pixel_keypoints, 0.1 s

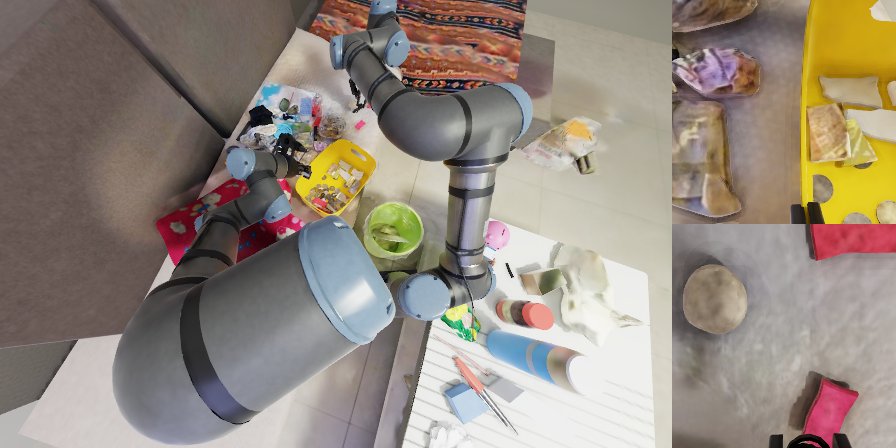R 109 -516 878, -9 37 92, 91 42 -8, 26. L -107 -210 773, 41 -21 89, 81 53 -25, 4. Camera 785, 3 -28 -96

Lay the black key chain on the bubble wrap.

R540285590530325576534327580 L452415500473418502470416498
